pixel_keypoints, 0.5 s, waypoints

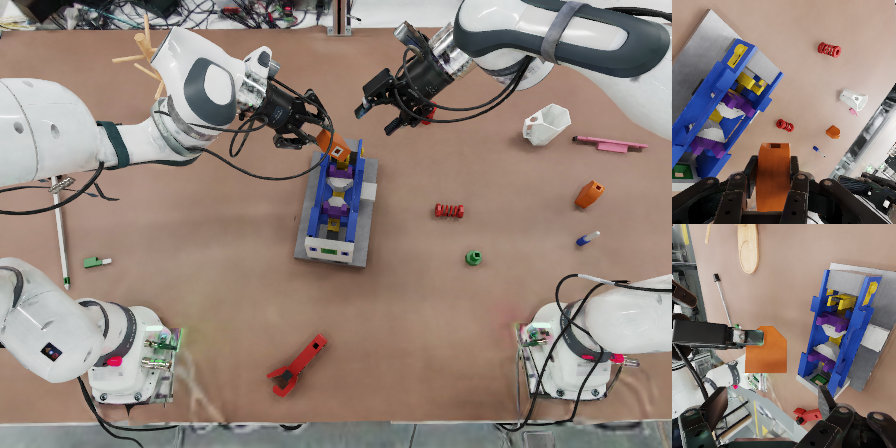R 73 -199 801, -66 49 57, 72 20 67, 84. L -26 -189 854, 70 26 66, 62 -68 -39, 32. Camera 1039, 0 -34 -94

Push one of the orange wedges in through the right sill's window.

R579290507513335504550367506 L455323496503352502497363488
